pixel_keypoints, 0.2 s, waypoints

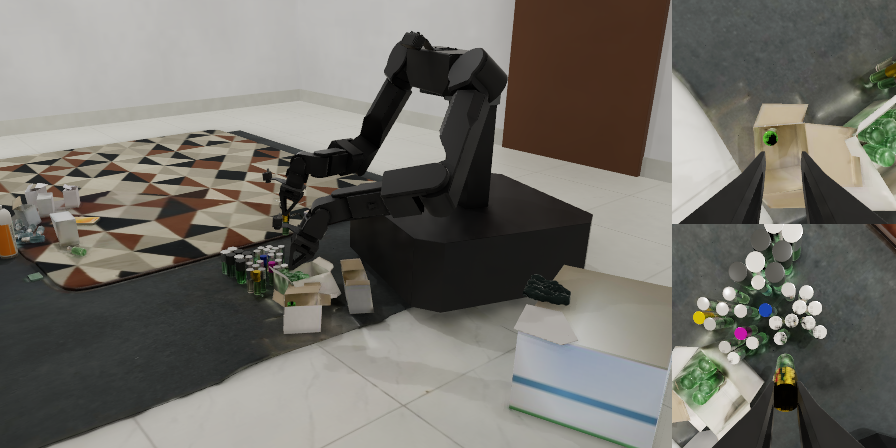R -160 -41 2034, -30 91 30, 17 -26 95, 17. L -117 106 1712, -48 82 32, -2 -37 93, 28. Camera 879, 0 -94 -34

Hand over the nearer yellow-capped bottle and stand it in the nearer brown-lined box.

R464429501453482498454479494 L482497499462542505459553506
